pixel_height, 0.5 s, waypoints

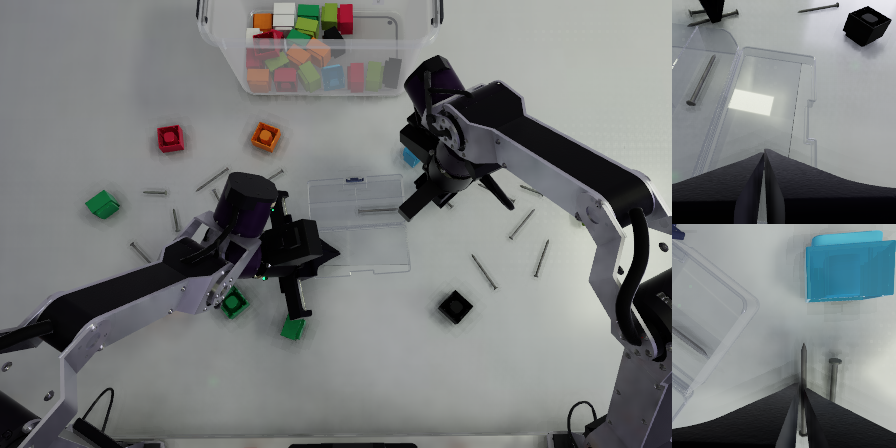R 134 739 230, 0 100 0, 73 0 68, 2. L -21 737 142, 67 72 15, 21 1 -98, 0. Camera 751, -2 97 24, 100 2 0

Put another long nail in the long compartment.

R445185048500500500498 L329257008498500502500
